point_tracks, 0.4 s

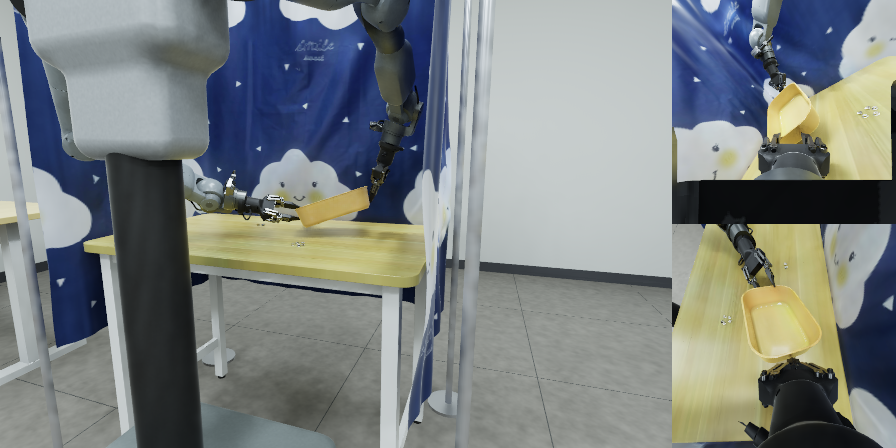R 112 -77 1270, -29 90 32, 33 -22 92, 0. L -126 -36 1292, 97 17 16, -1 71 -71, 52. Camera 265, -1 -98 -18
0: (383.0, 164.9, 1.232)
1: (369.9, 200.7, 1.261)
2: (371.5, 199.7, 1.279)
10: (261.0, 206.6, 1.273)
11: (296.8, 220.7, 1.267)
12: (298.4, 205.6, 1.318)

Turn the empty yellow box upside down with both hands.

0: (372.4, 158.4, 1.232)
1: (355.0, 192.5, 1.258)
2: (356.5, 191.9, 1.277)
10: (250.1, 200.5, 1.260)
11: (287.0, 209.4, 1.241)
12: (288.4, 199.2, 1.304)
